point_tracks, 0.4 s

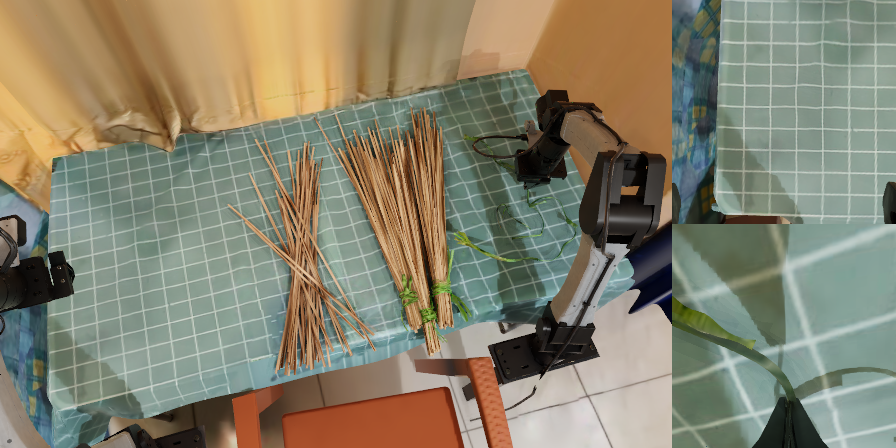R 440 -92 1157, -1 44 90, 100 5 -2, 2. L -470 90 786, -13 1 99, 96 -25 13, 98. Camera 1037, 0 -44 -90
0: (547.3, 154.5, 1.049)
1: (522.5, 183.7, 1.157)
2: (531.9, 184.1, 1.157)
10: (-6.3, 290.4, 0.667)
11: (74.2, 271.4, 0.794)
12: (-4.2, 291.2, 0.779)

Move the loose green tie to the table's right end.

0: (552.2, 154.0, 1.051)
1: (527.8, 184.1, 1.158)
2: (536.5, 184.3, 1.158)
